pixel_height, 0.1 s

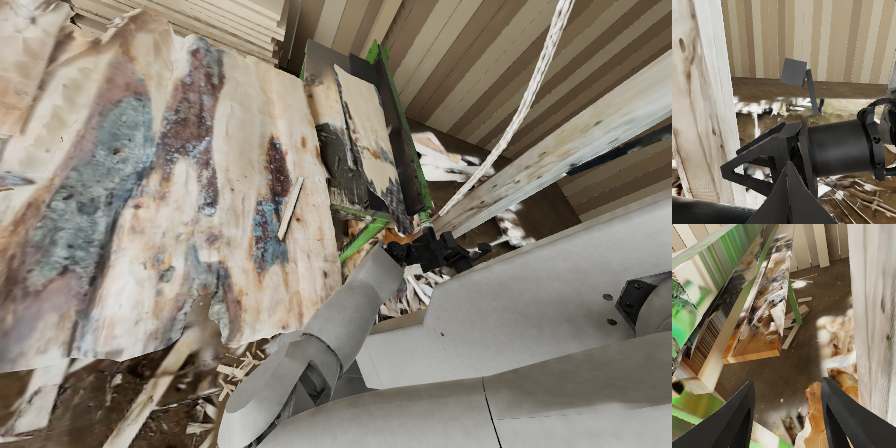R 650 546 376, -14 23 96, 96 28 8, 40. L 562 480 296, 98 -3 21, 21 1 -98, 0. Camera 885, 33 79 51, 92 -38 0

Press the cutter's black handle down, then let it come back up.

R447242340500500500500 L456246442499500502500
